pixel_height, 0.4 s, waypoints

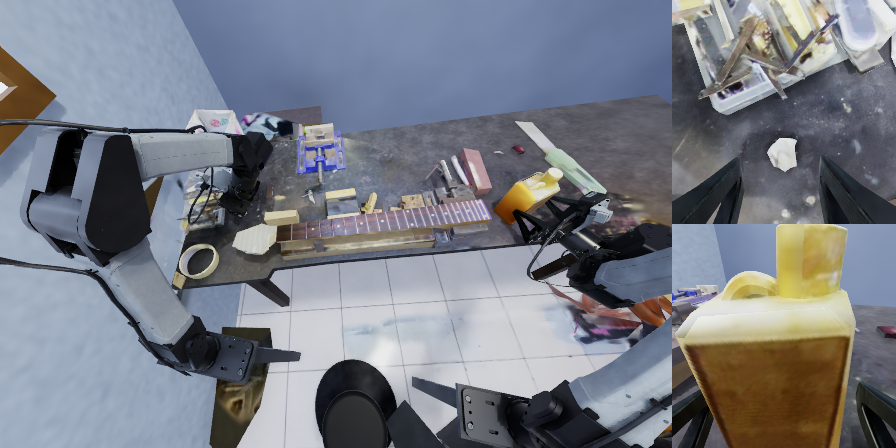R 455 508 328, -46 4 89, 89 2 46, 97. L -326 512 381, -53 84 13, 25 1 97, 52. Camera 564, -7 86 51, 100 8 0

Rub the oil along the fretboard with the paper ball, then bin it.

R556212084501498498501 L239208031502491506499
